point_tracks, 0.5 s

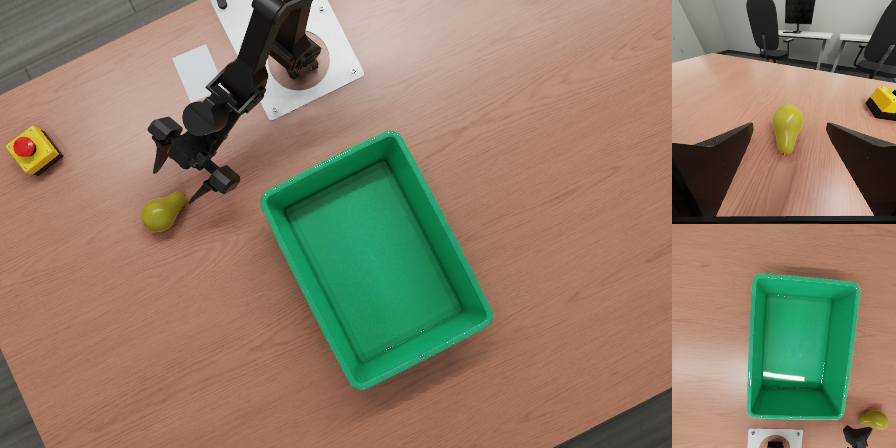R -305 -77 1310, -59 72 37, -76 -64 4, 85. Camera 1401, 0 -7 -100
0: (208.4, 135.1, 1.266)
1: (196.5, 201.3, 1.308)
2: (154.8, 165.8, 1.312)

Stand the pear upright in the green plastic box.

0: (207.6, 136.4, 1.275)
1: (194.6, 202.2, 1.316)
2: (153.5, 165.9, 1.320)
